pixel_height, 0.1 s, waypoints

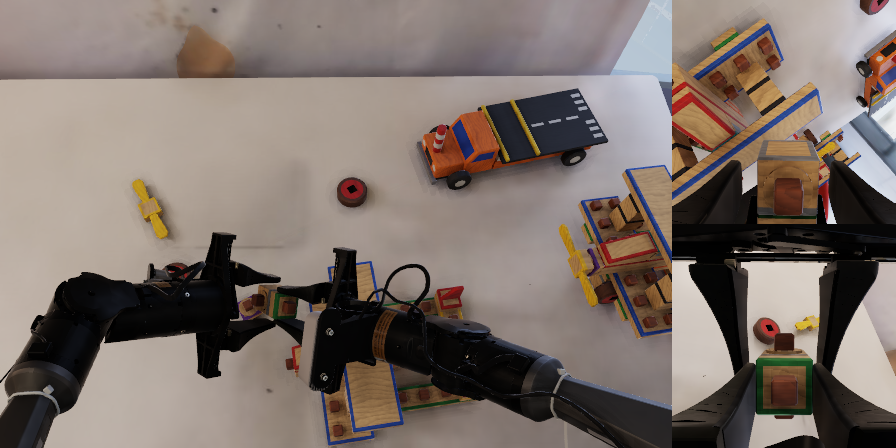R -60 648 242, -82 41 39, 12 -55 83, 31. L -89 660 254, 70 64 31, 13 -54 83, 50. Camera 845, 0 88 48, 100 0 0

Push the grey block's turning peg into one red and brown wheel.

R288306197500501500469 L264299184501499501499
